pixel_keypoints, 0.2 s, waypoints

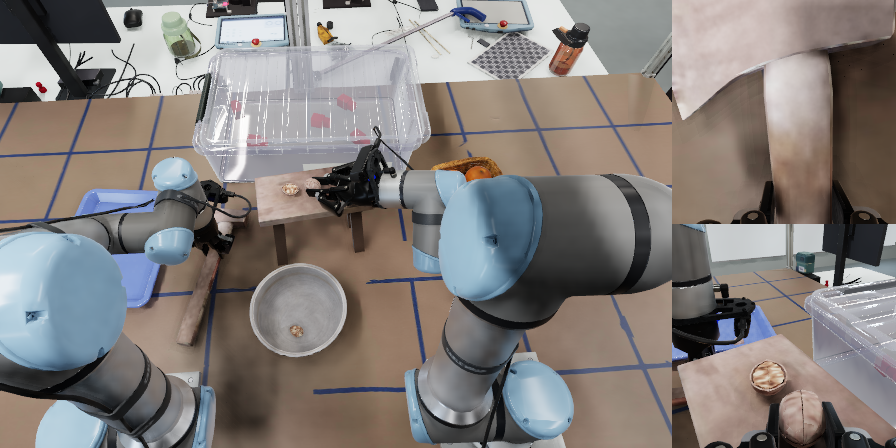R -47 -83 900, -87 -8 48, 34 -80 49, 32. L -306 72 1022, 0 52 86, 98 17 -10, 39. Camera 935, -1 -52 -85

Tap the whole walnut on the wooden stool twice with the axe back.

R527448500478450509480440492 L366506500394546499366538501
